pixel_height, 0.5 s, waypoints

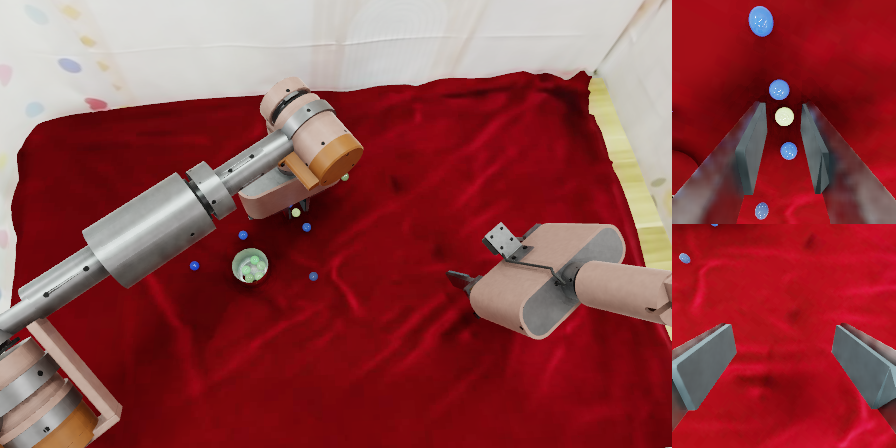R 195 582 184, -31 87 39, 77 -1 64, 67. L -49 669 298, -3 100 6, 88 0 48, 23. Camera 695, 2 93 38, 100 -2 0

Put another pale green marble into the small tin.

R477262113500500500501 L295211012500500500486
